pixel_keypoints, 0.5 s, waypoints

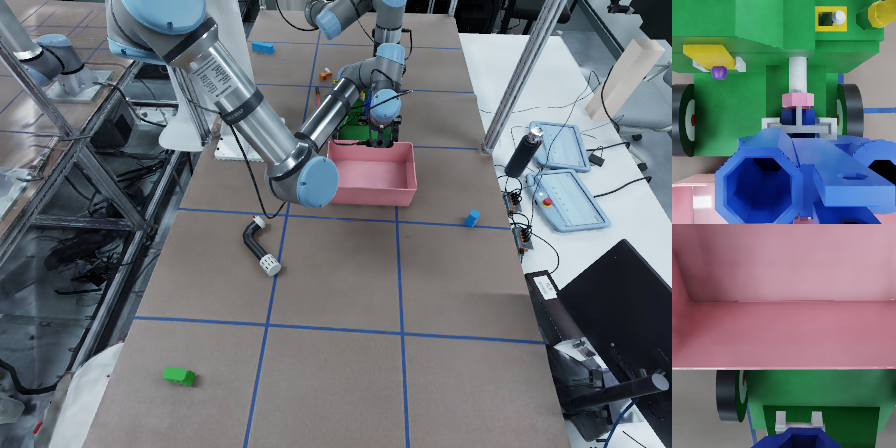R 146 -351 1205, 5 -14 99, -100 -6 4, 61. L 150 -445 1158, 0 56 83, 100 6 -4, 44. Camera 1012, 0 -57 -82

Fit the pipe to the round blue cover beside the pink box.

R545339484552349486532347486 L550243486556297487534294487
